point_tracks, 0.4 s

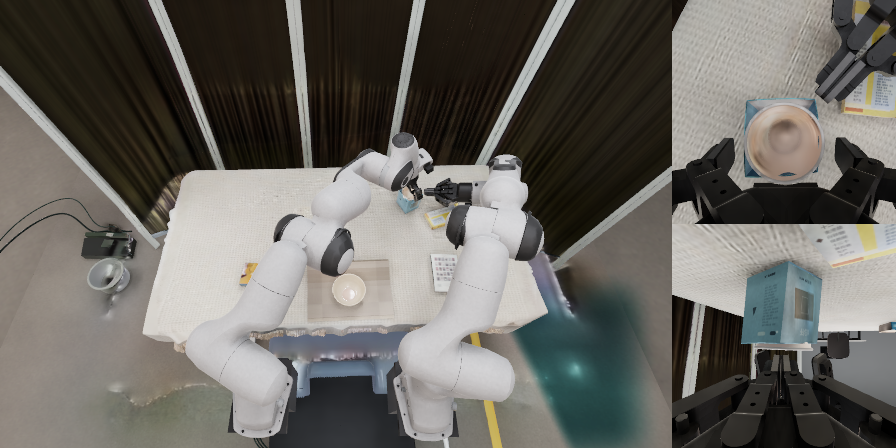R 360 -124 1354, -93 -5 37, -24 83 -50, 1. L 289 -129 1366, 25 39 88, 45 76 -47, 84. Camera 1206, 0 -51 -86
0: (462.1, 192.5, 1.310)
1: (429.5, 189.9, 1.359)
2: (428.9, 194.2, 1.349)
10: (408.0, 174.9, 1.260)
11: (417.8, 200.5, 1.342)
12: (403.0, 181.3, 1.390)

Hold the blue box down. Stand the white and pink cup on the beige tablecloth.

0: (459.9, 193.6, 1.322)
1: (427.6, 191.0, 1.372)
2: (427.0, 195.0, 1.361)
10: (408.9, 175.1, 1.265)
11: (418.4, 200.6, 1.347)
12: (403.7, 181.4, 1.396)
